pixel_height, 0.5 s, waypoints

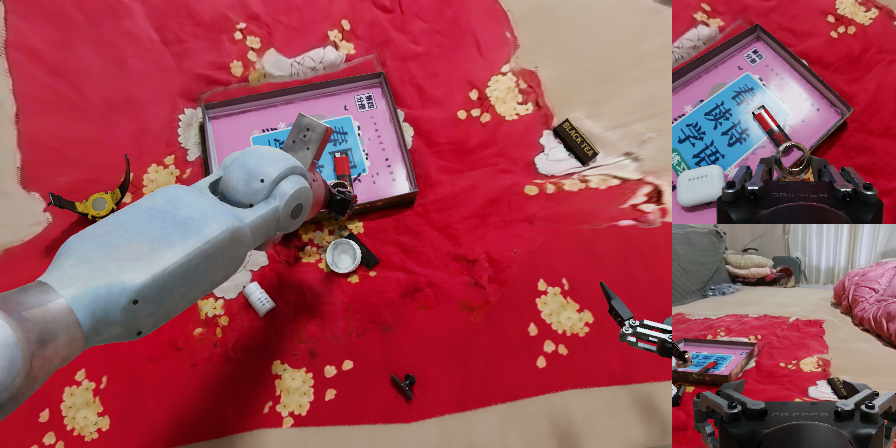R 367 833 282, -39 29 87, 92 1 40, 103. L 4 947 429, 27 88 39, 87 -5 -50, 39. Camera 1030, 0 93 37, 100 0 0

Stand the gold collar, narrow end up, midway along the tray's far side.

L306129066500516502485
